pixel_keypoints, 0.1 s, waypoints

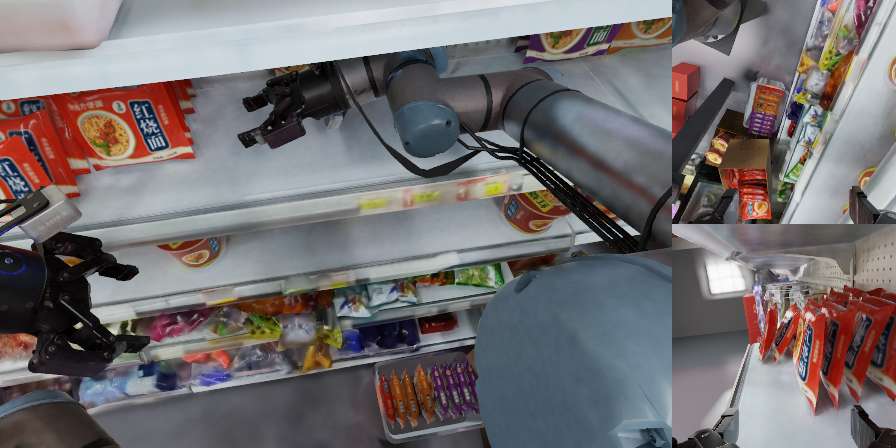R -150 -162 606, -93 28 23, -8 -77 63, 87. L -229 97 436, 49 30 82, -39 -76 52, 87. Camera 511, -4 -55 -84

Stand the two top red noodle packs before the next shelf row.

R507332460433405463436338464 L183601499299565502311692496
